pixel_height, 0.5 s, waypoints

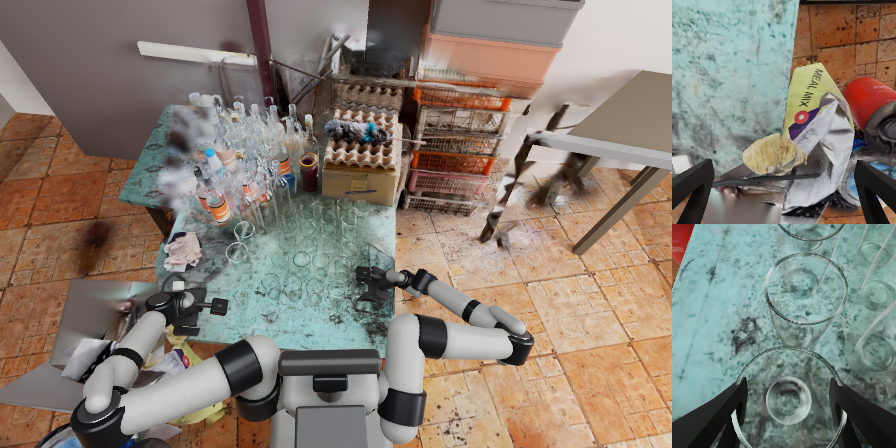R 90 1182 540, -71 71 -1, -1 1 100, 52. L -395 1094 411, 1 100 1, 1 1 -100, 89. Camera 1291, 1 83 56, 100 -1 0

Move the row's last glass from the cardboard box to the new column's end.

R359293096501500501495 L197319196
